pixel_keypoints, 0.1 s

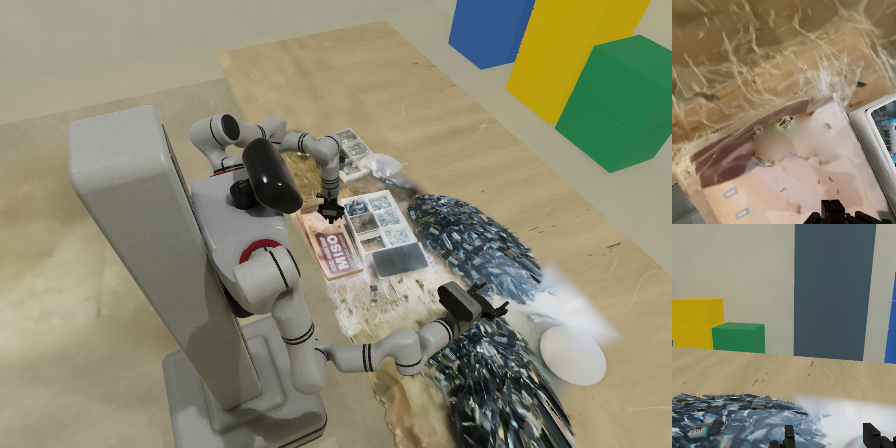R 400 185 1064, 77 -29 58, 61 60 -52, 63. L -16 -10 1431, 1 65 76, 99 10 -9, 1. Camera 1105, 0 -65 -76

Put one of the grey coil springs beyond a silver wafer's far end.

L495456495496493495493493494
